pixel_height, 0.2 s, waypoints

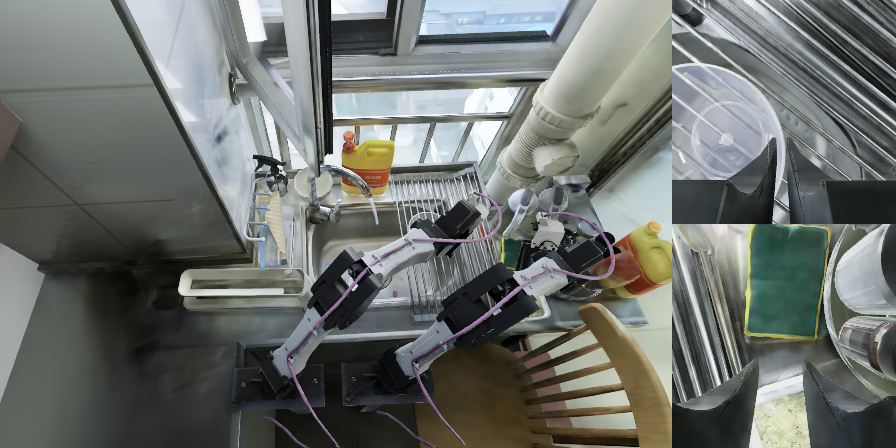R 498 911 393, 15 73 66, 98 -5 -17, 31. L 301 904 462, 48 73 49, 66 6 -75, 6. Camera 982, 0 87 50, 100 0 0

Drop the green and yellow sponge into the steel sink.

R519269046496501503499 L449239081504499498494
